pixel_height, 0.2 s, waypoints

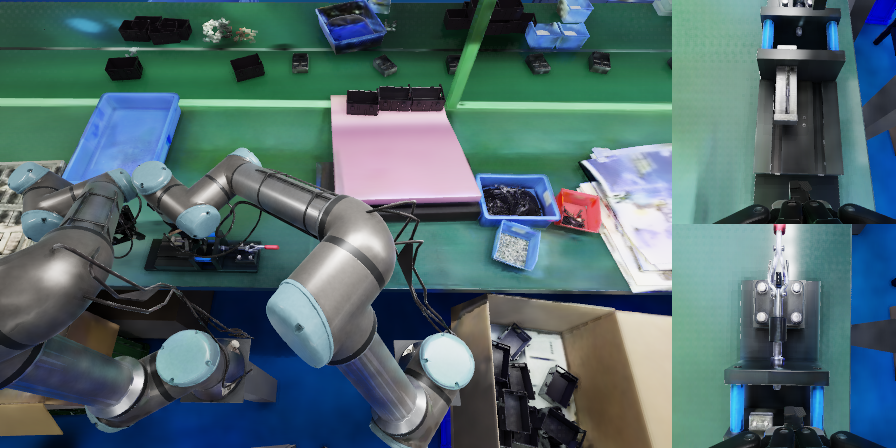R -385 902 447, 0 100 0, 0 0 -100, 0. L -575 917 472, 35 94 0, 0 0 -100, 0. Camera 1039, 0 87 49, 100 0 0

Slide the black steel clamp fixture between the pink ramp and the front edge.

R204245110500501500500 L146242084500502500501
